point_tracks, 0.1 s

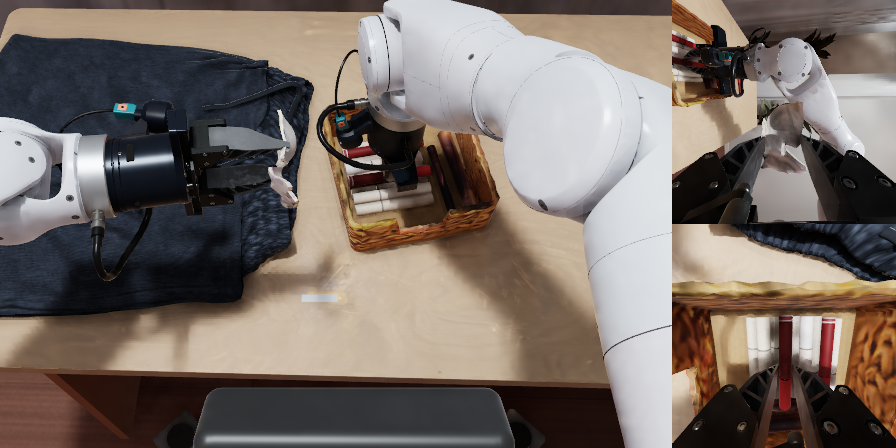R 72 -69 968, -1 42 91, -18 -89 42, 13. L -53 -57 692, 99 -8 13, 8 -49 -87, 38. Camera 851, -1 -48 -88
0: (398.2, 122.4, 0.860)
1: (393.0, 183.0, 0.962)
2: (387.8, 161.5, 0.975)
10: (150.4, 173.5, 0.676)
11: (280.3, 146.1, 0.667)
12: (279.7, 180.9, 0.717)

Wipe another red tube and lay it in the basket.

0: (397.9, 121.6, 0.859)
1: (393.7, 186.5, 0.959)
2: (386.3, 156.6, 0.978)
10: (150.4, 173.6, 0.676)
11: (280.1, 158.1, 0.683)
12: (279.9, 170.0, 0.701)
